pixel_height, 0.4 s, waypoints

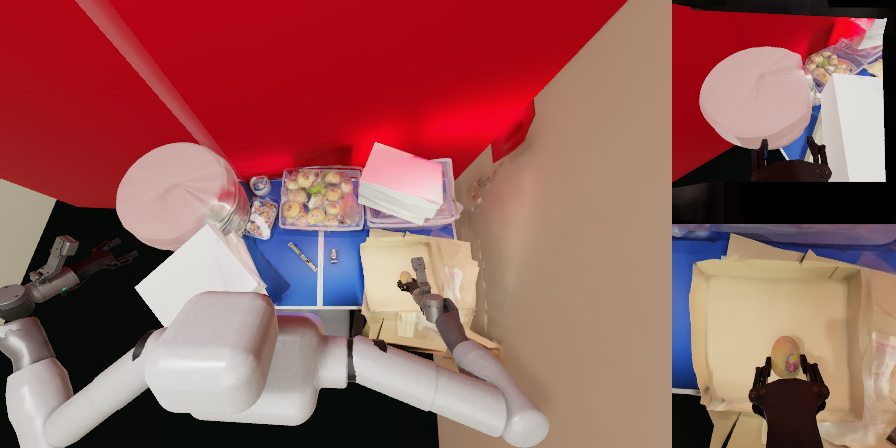R 292 1066 86, -6 91 40, 99 1 13, 52. L -702 792 173, 41 61 68, 85 0 -52, 72. Camera 1126, -1 95 31, 100 1 0

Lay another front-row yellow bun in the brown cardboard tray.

R400270140504476499520
